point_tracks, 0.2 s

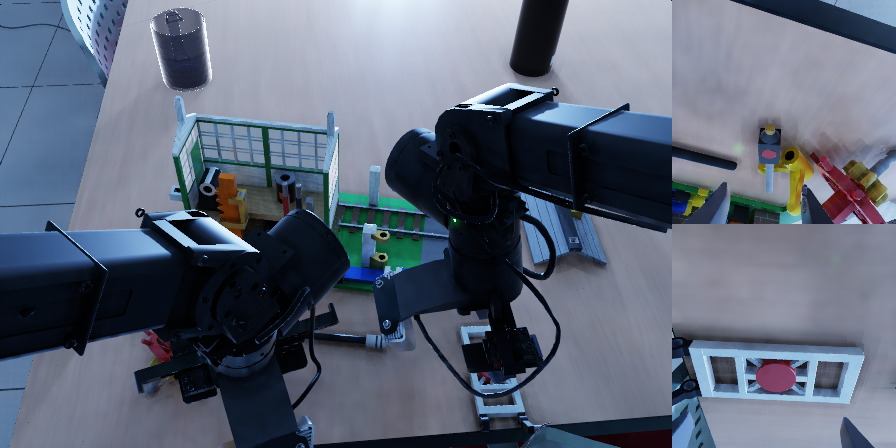R 149 111 651, 18 70 69, -5 -69 72, 72. L -91 128 635, -12 36 93, -94 25 -22, 36. Camera 601, 0 -70 -72
0: (487.6, 255.8, 0.569)
1: (502.2, 380.7, 0.618)
2: (481.6, 302.6, 0.684)
10: (237.2, 334.6, 0.524)
11: (209.4, 369.9, 0.629)
12: (267.4, 352.1, 0.641)

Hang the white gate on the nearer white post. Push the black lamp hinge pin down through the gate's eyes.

0: (486.6, 268.9, 0.582)
1: (500.9, 390.2, 0.631)
2: (480.8, 312.2, 0.697)
10: (240.3, 341.2, 0.543)
11: (212.1, 373.8, 0.648)
12: (269.0, 356.3, 0.660)
